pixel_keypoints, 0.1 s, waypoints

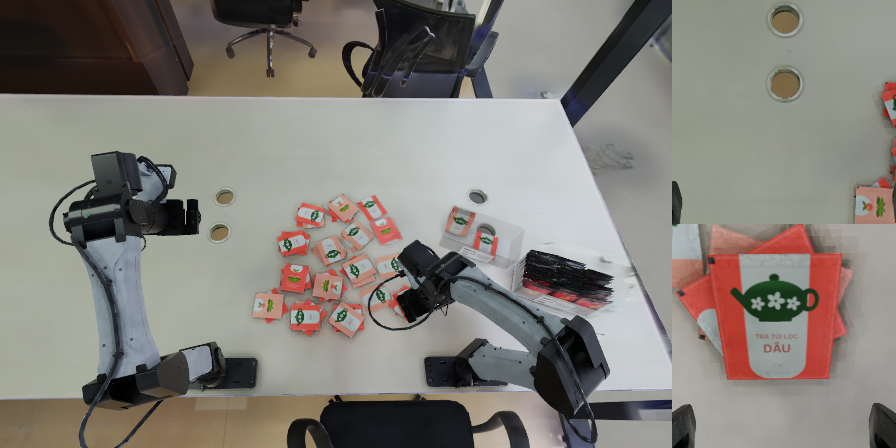R 213 210 918, -2 48 88, 91 -36 22, 82. L -338 -14 747, -4 -2 100, 100 -2 4, 98. Camera 969, 2 -46 -89

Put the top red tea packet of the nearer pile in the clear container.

R595599498564634498601608500 L309490500
